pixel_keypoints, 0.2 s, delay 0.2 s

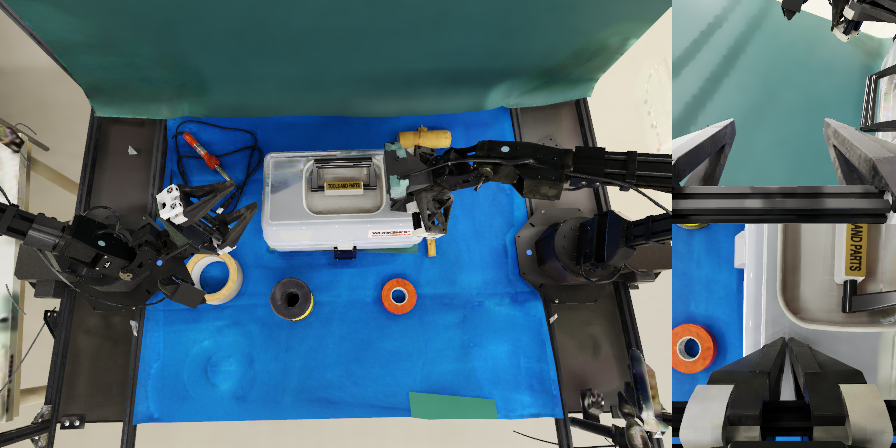R 109 -31 749, -49 27 83, -7 -96 28, 0. L -149 -40 640, 87 -48 -10, 33 42 85, 61. Camera 890, -1 -27 -96

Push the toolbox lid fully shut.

R604453523560494520559480520 L341518500419481504391443498
